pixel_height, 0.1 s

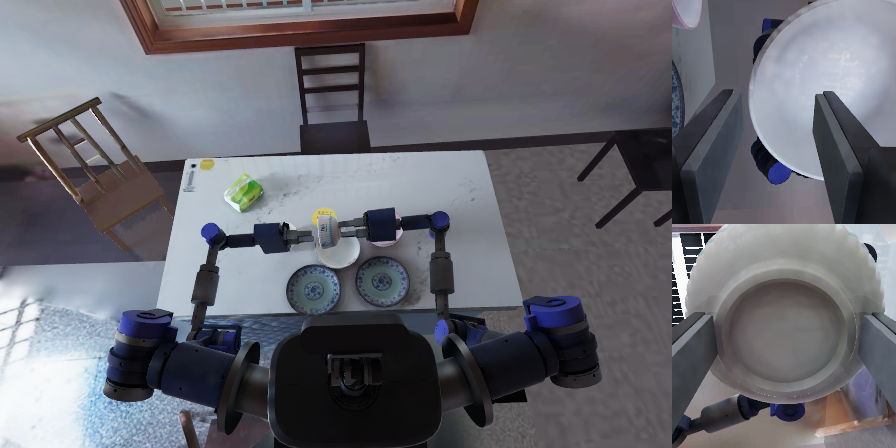R 1 1161 634, -99 12 -4, 12 99 -2, 58. L -116 1211 637, 100 -9 2, -9 -100 1, 29. Camera 1399, -2 87 49, 100 2 0

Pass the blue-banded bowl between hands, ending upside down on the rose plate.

R344230222502500475494 L300235180500500524499
